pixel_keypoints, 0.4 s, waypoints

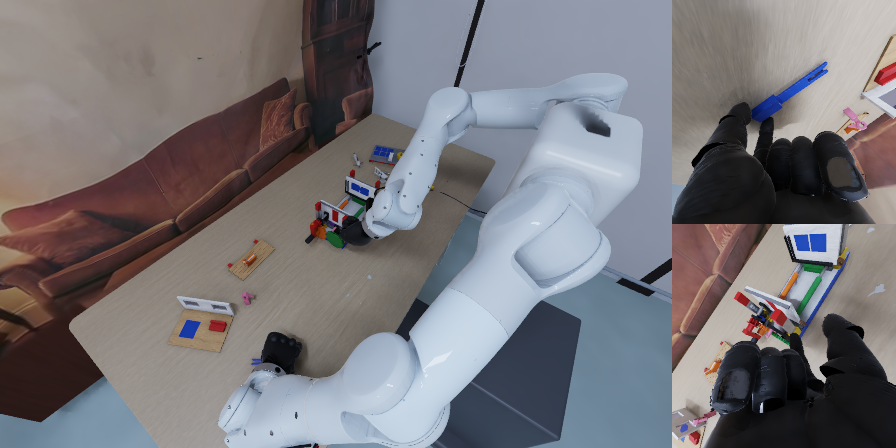R 73 -1 941, 30 -16 94, 81 -47 -34, 44, tips 0 -123 193, 2 -174 196, -6 -136 119, 4 -135 105, 26 -135 103. L -119 361 794, 25 64 72, -1 -74 67, 29, tips 15 133 192, 18 173 189, -2 143 106, 14 142 90, 40 133 86. Camera 843, 0 -67 -75

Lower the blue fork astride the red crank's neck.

R513510500514508501533491498t501499499i501501499 L437681503456694497455715510t505504497i502495497l500500500
